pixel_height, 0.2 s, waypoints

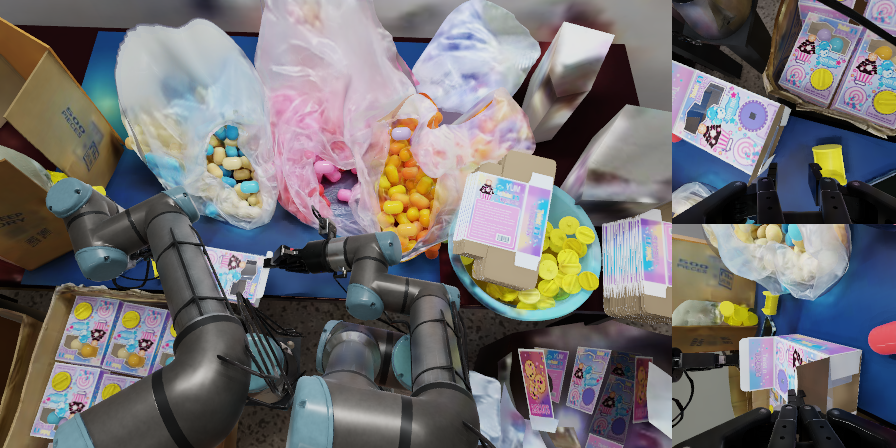R -161 1085 339, -90 44 2, 44 89 -8, 1. L -412 1067 358, 22 97 -2, -95 22 -21, 34. Camera 1209, 0 93 38, 100 0 0

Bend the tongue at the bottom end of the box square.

R269264124500500500499 L167255148508514504499
